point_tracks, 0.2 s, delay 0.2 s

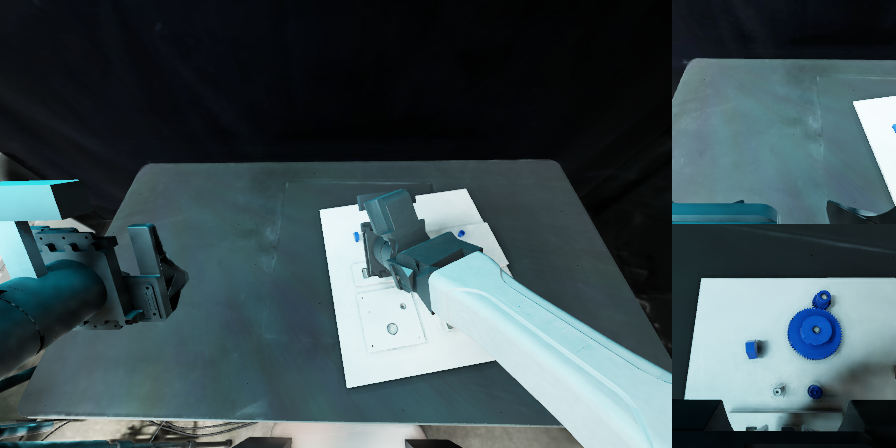R 93 82 544, -7 -5 100, 99 -15 6, 30. L -235 73 335, 0 -30 95, 100 -2 -1, 74. Camera 552, -2 -51 -86
0: (398.2, 278.1, 0.425)
1: (369.1, 265.0, 0.543)
2: (392.4, 261.3, 0.546)
10: (56.9, 353.2, 0.220)
11: (189.0, 280.2, 0.334)
12: (116.1, 281.6, 0.335)

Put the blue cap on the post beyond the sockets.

0: (400.6, 281.9, 0.421)
1: (371.2, 269.0, 0.540)
2: (394.4, 265.2, 0.542)
10: (57.0, 353.1, 0.220)
11: (189.1, 280.2, 0.334)
12: (116.3, 281.7, 0.335)
